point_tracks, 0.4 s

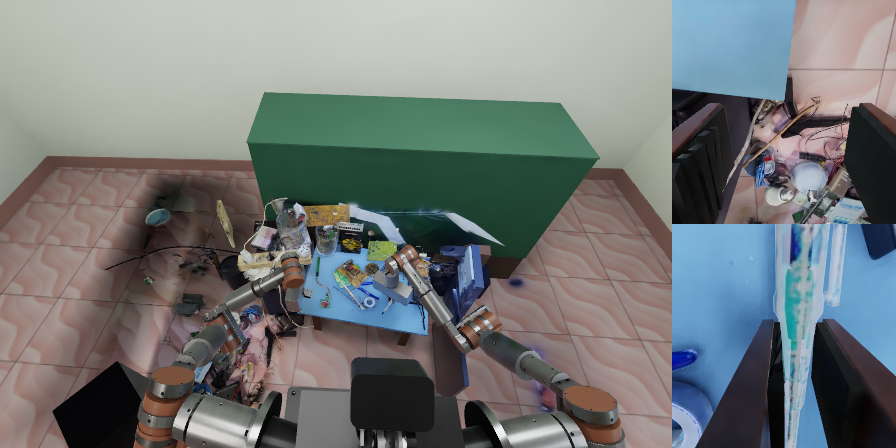R 224 295 1279, 16 56 81, 81 40 -43, 12. L -138 287 1213, 2 63 77, -7 77 -63, 44. Camera 1229, -1 -63 -78
0: (392.2, 286.3, 1.181)
1: (389.1, 296.6, 1.285)
2: (396.2, 300.6, 1.272)
10: (295.5, 285.1, 1.120)
11: (297.8, 308.7, 1.193)
12: (300.3, 292.9, 1.234)

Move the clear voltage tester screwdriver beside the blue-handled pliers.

0: (389.4, 283.0, 1.180)
1: (386.7, 293.2, 1.285)
2: (392.5, 296.8, 1.273)
